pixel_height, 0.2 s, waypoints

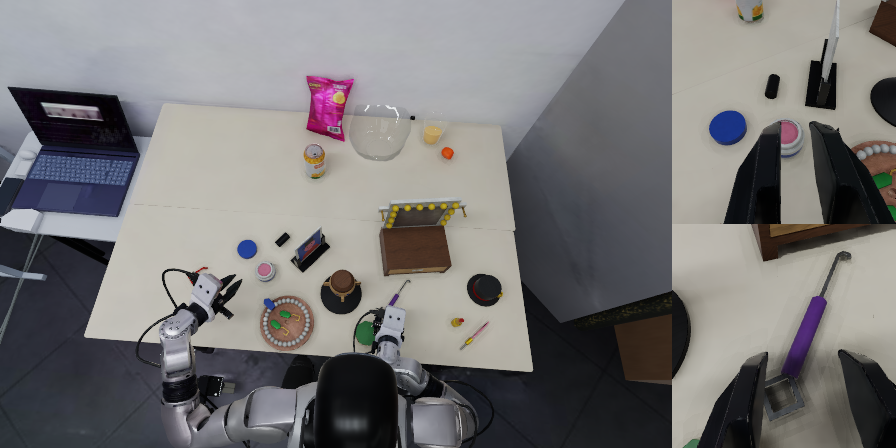R 156 970 169, 17 60 78, 98 0 -22, 41. L -227 827 218, 53 42 74, 81 0 -58, 16. Camera 1001, 1 92 40, 100 -1 0

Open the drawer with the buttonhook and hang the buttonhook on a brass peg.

R392306015499501500501 L236280173500500500502
